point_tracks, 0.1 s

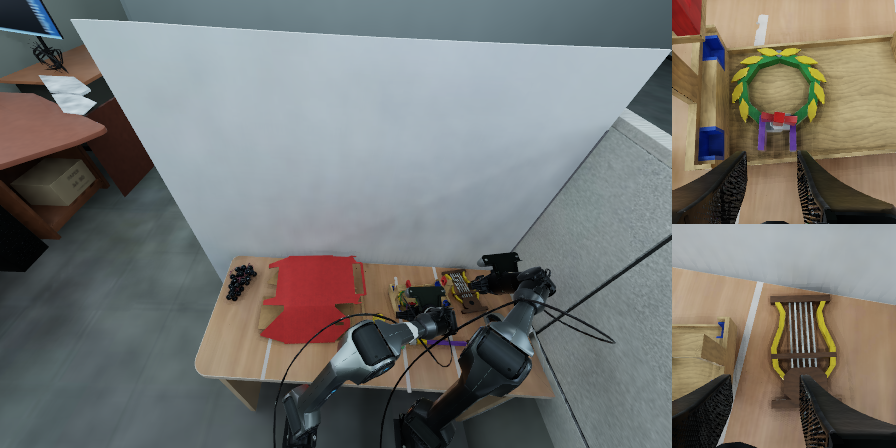R 465 190 875, -11 21 97, 99 -7 12, 44. L 266 294 916, -6 21 98, 100 -1 6, 34. Camera 924, 3 -69 -72
0: (507.6, 283.4, 0.758)
1: (471.5, 284.2, 0.871)
2: (489.9, 282.3, 0.879)
10: (429.1, 315.8, 0.799)
11: (423.1, 311.3, 0.918)
12: (407.2, 311.8, 0.914)

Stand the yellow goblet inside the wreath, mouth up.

0: (507.6, 283.3, 0.758)
1: (471.3, 284.2, 0.871)
2: (490.1, 282.2, 0.879)
10: (430.5, 315.5, 0.793)
11: (424.2, 311.4, 0.911)
12: (408.4, 311.8, 0.908)
